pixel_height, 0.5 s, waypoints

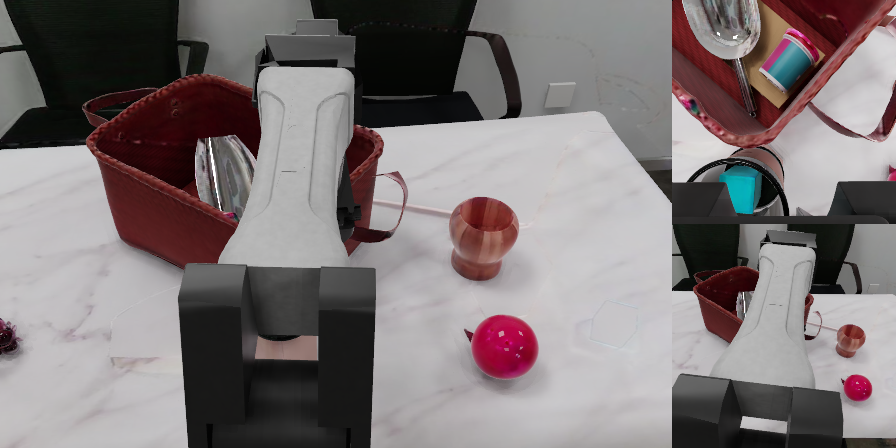R -23 475 469, -7 93 37, 99 1 16, 23. Camera 675, 0 68 74, 100 0 0

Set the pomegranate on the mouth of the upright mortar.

R358228244503553500499
